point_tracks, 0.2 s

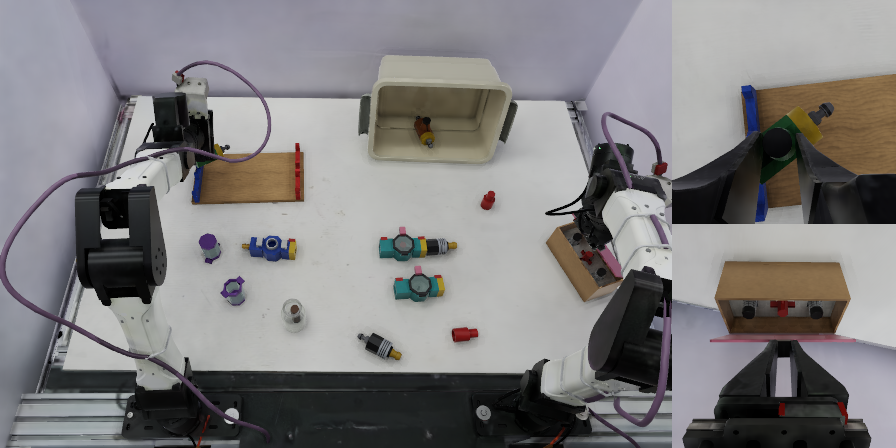R 483 27 953, 53 25 81, -35 -81 48, 14. L -281 -169 1088, 3 -38 92, 100 3 -3, 23. Camera 954, 1 -52 -85
0: (586.5, 222.8, 0.856)
1: (600.8, 246.3, 0.945)
2: (590.1, 231.3, 0.961)
10: (186.9, 159.5, 0.977)
11: (214.0, 144.9, 1.087)
12: (194.1, 144.4, 1.088)

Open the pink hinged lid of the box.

0: (597.4, 218.0, 0.850)
1: (599.7, 244.5, 0.946)
2: (593.1, 235.8, 0.956)
10: (197.1, 159.1, 0.940)
11: (221.9, 139.4, 1.045)
12: (212.3, 138.4, 1.046)
